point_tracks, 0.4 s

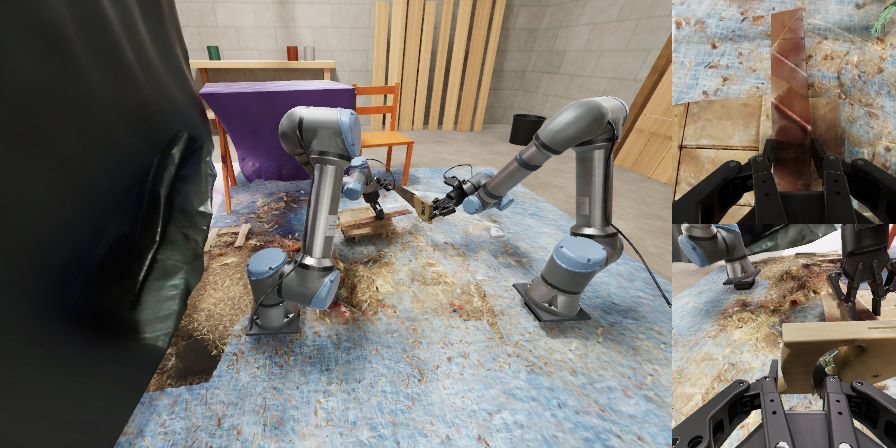R 414 -39 1184, -84 55 1, -24 -39 89, 39. L 212 -40 1303, 39 69 61, 27 54 -79, 42. Camera 780, 0 -84 -54
0: (452.2, 200.2, 1.183)
1: (433.2, 217.5, 1.158)
2: (425.8, 212.8, 1.210)
10: (372.0, 197.2, 1.230)
11: (382.1, 219.2, 1.278)
12: (377.0, 212.5, 1.327)

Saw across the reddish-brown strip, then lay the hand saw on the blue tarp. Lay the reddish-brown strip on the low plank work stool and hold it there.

0: (448.8, 202.8, 1.185)
1: (427.6, 218.9, 1.178)
2: (425.1, 217.2, 1.196)
10: (372.1, 199.5, 1.236)
11: (380.5, 219.0, 1.300)
12: (378.7, 216.7, 1.317)
